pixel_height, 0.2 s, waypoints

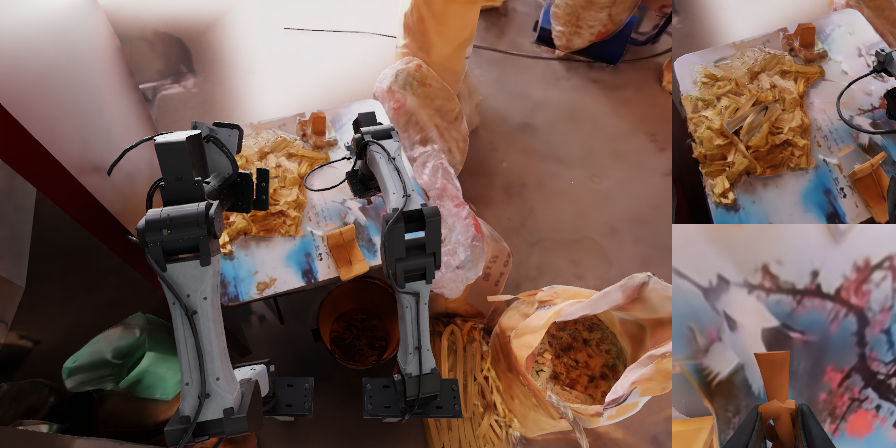R 75 882 570, -2 99 12, 94 -2 35, 16. L -174 575 409, 8 63 77, 99 1 -11, 98. Camera 974, 0 88 48, 100 0 0

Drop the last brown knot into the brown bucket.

R370211119504500502495 L235175399
